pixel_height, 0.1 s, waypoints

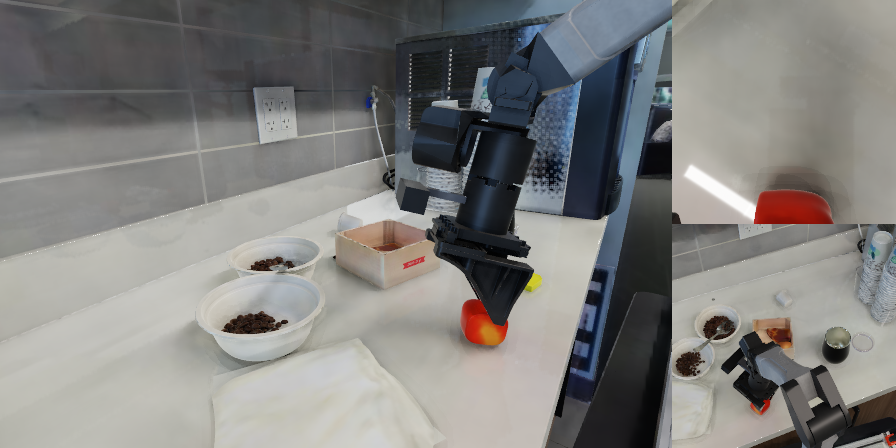R 179 239 395, -24 97 -7, 9 10 99, 42. Camera 280, -1 31 95, 100 4 0

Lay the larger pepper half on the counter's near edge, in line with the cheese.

R494307041502501500513
